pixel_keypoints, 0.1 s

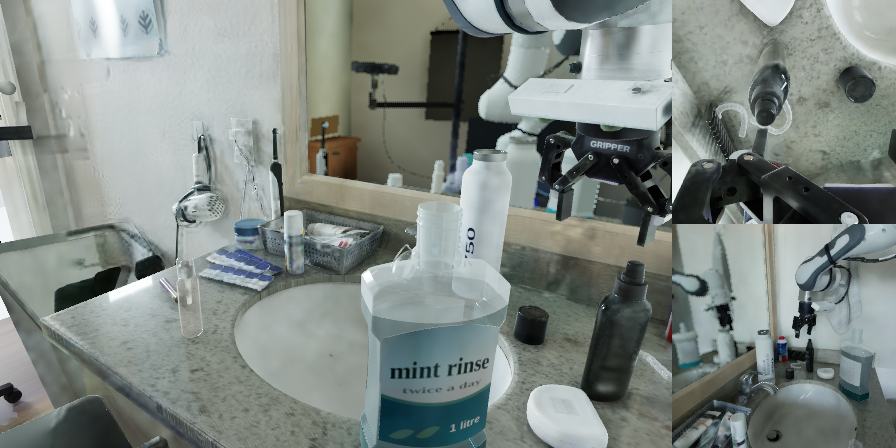R 304 8 496, 11 91 41, -53 -29 80, 87. Camera 363, 0 -94 -33

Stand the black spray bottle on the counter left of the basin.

R794359464835546454730499472
